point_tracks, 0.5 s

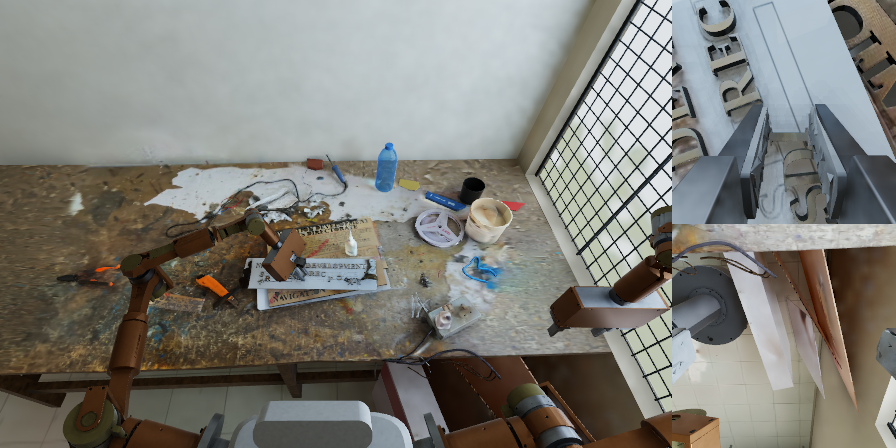R 505 226 730, 0 64 77, 100 1 -1, 84. L -111 173 1167, 49 70 52, -37 71 -60, 16. Camera 1053, -2 -63 -78
0: (609.6, 305.0, 0.638)
1: (550.3, 330.6, 0.731)
2: (599.5, 331.1, 0.730)
10: (283.1, 251.8, 1.104)
11: (300.9, 279.5, 1.156)
12: (305.6, 270.9, 1.178)

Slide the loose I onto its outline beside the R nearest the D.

0: (609.6, 304.9, 0.638)
1: (550.2, 330.6, 0.730)
2: (599.5, 331.1, 0.730)
10: (282.7, 249.6, 1.096)
11: (301.4, 276.8, 1.150)
12: (305.4, 268.3, 1.171)
